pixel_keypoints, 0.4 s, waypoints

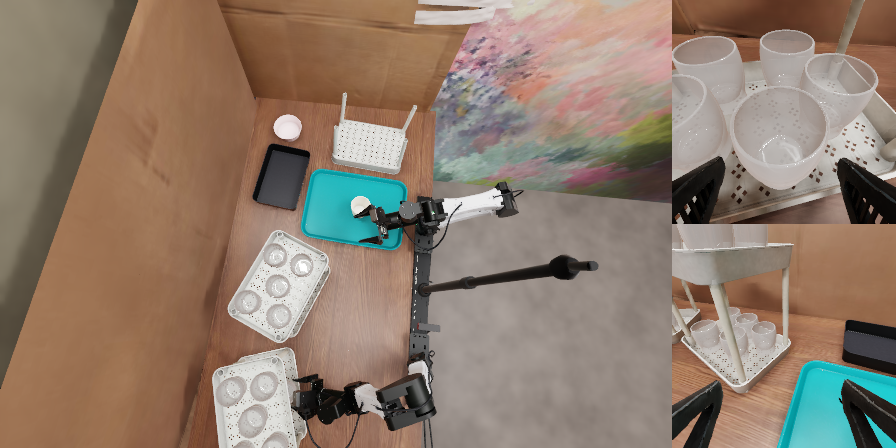R 81 15 1139, -96 22 17, -17 -95 26, 82. L -137 576 1127, -88 9 46, 3 -97 25, 81. Camera 1310, 0 -27 -96

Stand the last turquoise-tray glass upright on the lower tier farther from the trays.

R558495500526530499521484501 L526727446492697442490743442
